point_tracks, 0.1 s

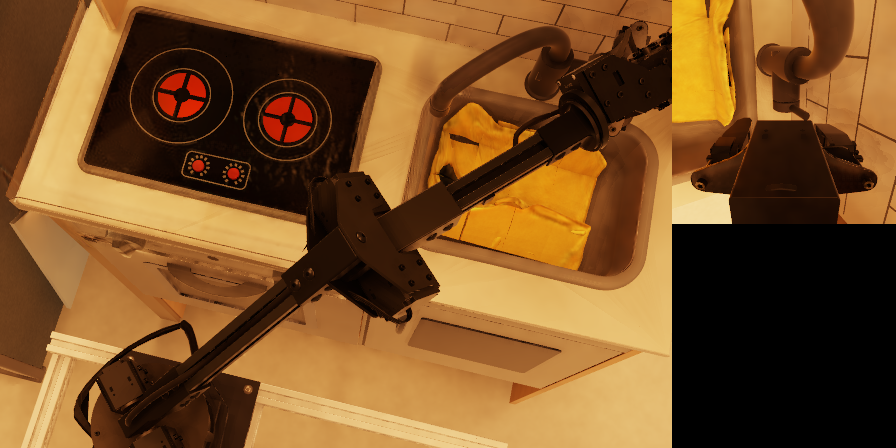R 261 -135 787, 11 -15 98, 22 -96 -17, 55. Camera 796, 0 -29 -96
0: (646.9, 78.3, 0.669)
1: (603.0, 120.1, 0.793)
2: (624.8, 41.1, 0.780)

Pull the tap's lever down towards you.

0: (638.5, 80.1, 0.683)
1: (594.3, 121.9, 0.808)
2: (615.8, 43.5, 0.795)
